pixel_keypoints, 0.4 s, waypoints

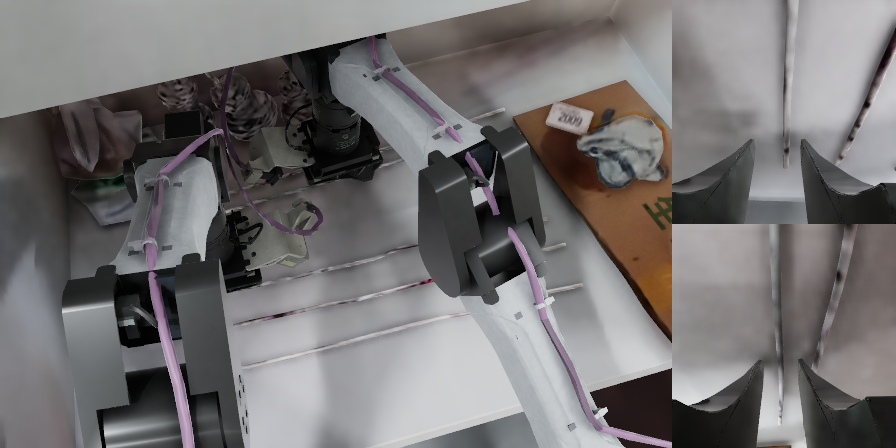R 32 -76 898, -1 47 88, -34 -83 43, 26. L -176 79 802, 0 50 87, 26 84 -48, 33. Camera 750, 0 -51 -86

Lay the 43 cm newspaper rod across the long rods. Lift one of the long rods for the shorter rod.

R532344507533441507522405505 L337538505361635504356583502
